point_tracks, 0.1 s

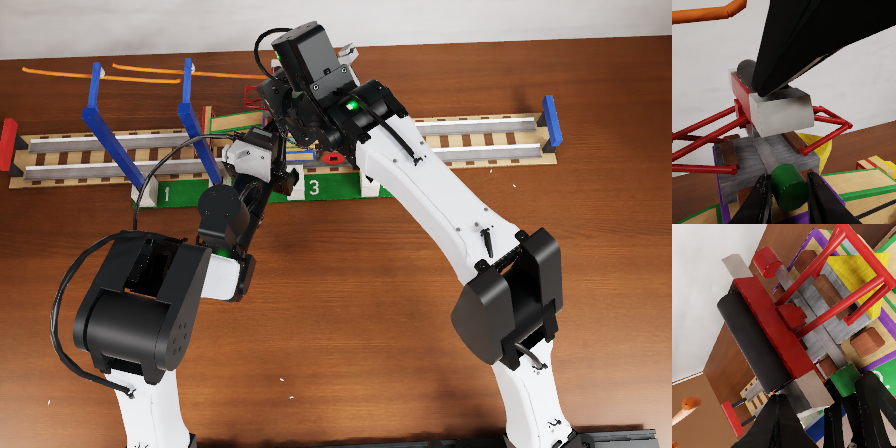R -85 -178 808, -45 -25 85, 49 73 48, 0. L -88 -146 855, 34 -90 29, 94 32 -12, 19. Camera 899, 0 -37 -93
0: (311.6, 107.6, 0.706)
1: (273.6, 95.5, 0.803)
2: (281.0, 107.0, 0.813)
10: (248.5, 198.0, 0.820)
11: (290.2, 132.7, 0.853)
12: (266.8, 125.2, 0.857)

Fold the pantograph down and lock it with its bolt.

0: (310.8, 115.9, 0.728)
1: (276.6, 108.6, 0.831)
2: (284.1, 119.8, 0.839)
10: (248.5, 198.0, 0.820)
11: (288.2, 132.1, 0.853)
12: (268.9, 125.9, 0.857)
